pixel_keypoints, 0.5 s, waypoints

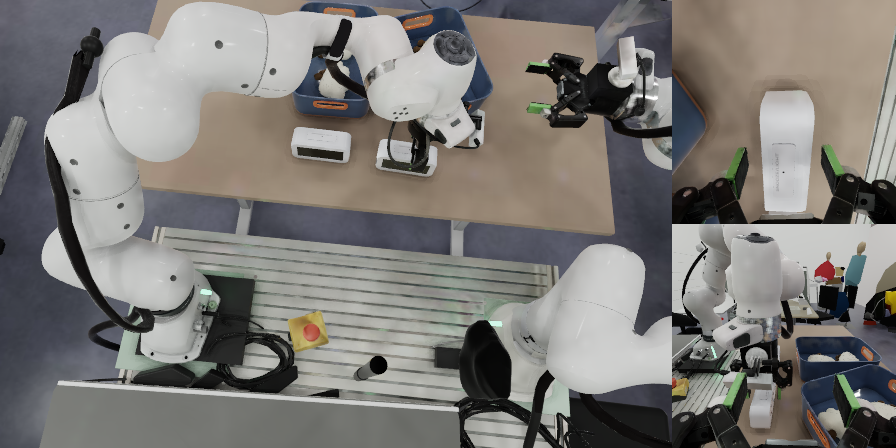R 365 -262 864, -99 -12 3, 12 -94 33, 82. L 181 -164 1034, -1 32 95, -11 94 -32, 70. Camera 987, 1 -32 -95

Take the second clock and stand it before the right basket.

R752306500690328501689265499 L597319414582399421586337427
